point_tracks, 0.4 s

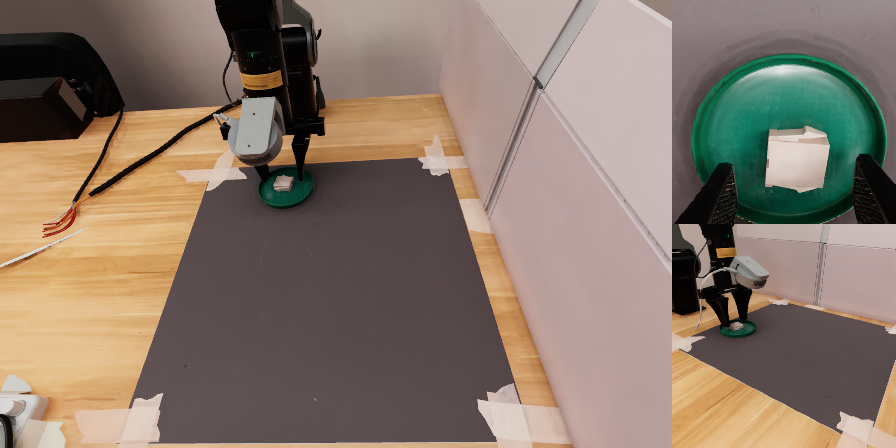R -83 -80 511, 7 75 65, -100 3 8, 50. Camera 370, -8 -62 -78
0: (266.0, 93.3, 0.432)
1: (304.6, 171.2, 0.508)
2: (260.0, 172.9, 0.513)

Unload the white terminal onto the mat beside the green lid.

0: (260.8, 93.5, 0.418)
1: (301.6, 168.8, 0.503)
2: (257.7, 170.2, 0.509)
